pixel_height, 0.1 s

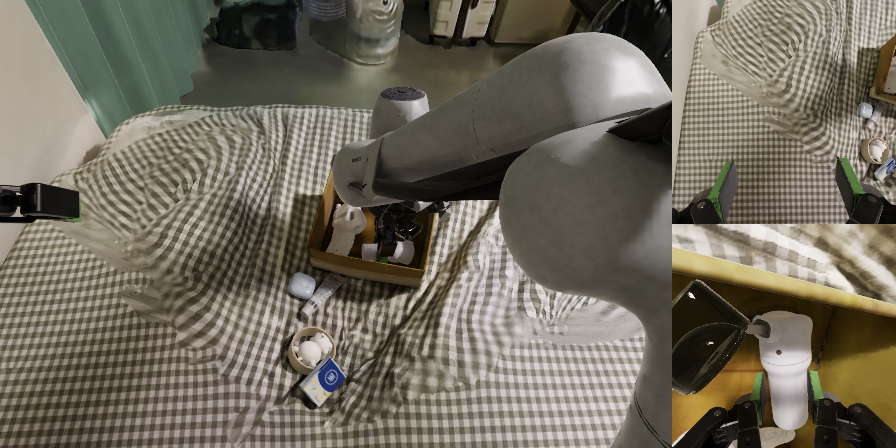R 92 794 465, -2 97 -23, 3 -23 -97, 41. L -332 408 286, -2 87 50, 100 0 5, 88. Camera 834, 0 83 55, 100 0 0

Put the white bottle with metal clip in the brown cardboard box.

R382247037503500495465
